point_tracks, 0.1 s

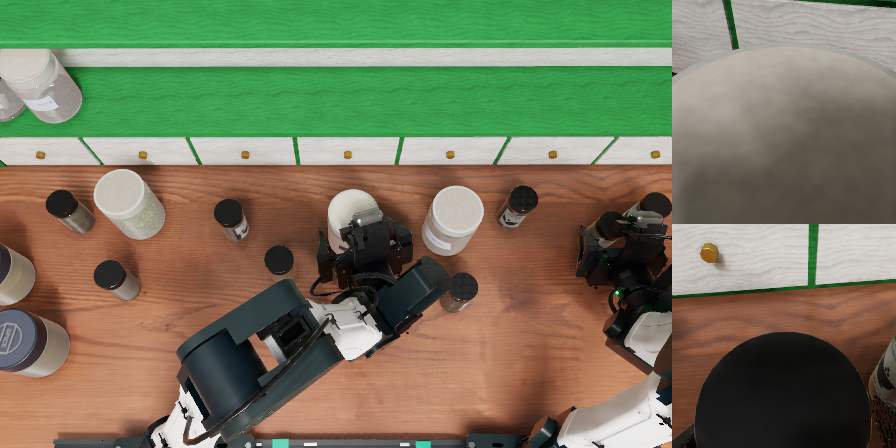R 435 14 910, -2 -68 74, 100 -2 1, 71. L 27 5 897, -27 -73 63, 96 -25 12, 102. Camera 906, 0 -36 -93
0: (634.5, 289.2, 0.822)
1: (576.1, 233.3, 0.910)
2: (632.3, 232.2, 0.911)
10: (376.2, 287.3, 0.822)
11: (389.0, 217.5, 0.905)
12: (315.8, 236.6, 0.890)

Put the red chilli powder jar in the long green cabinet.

0: (634.5, 289.2, 0.822)
1: (575.8, 233.3, 0.910)
2: (632.6, 232.2, 0.911)
10: (376.2, 287.3, 0.822)
11: (389.2, 217.5, 0.905)
12: (315.7, 236.6, 0.890)
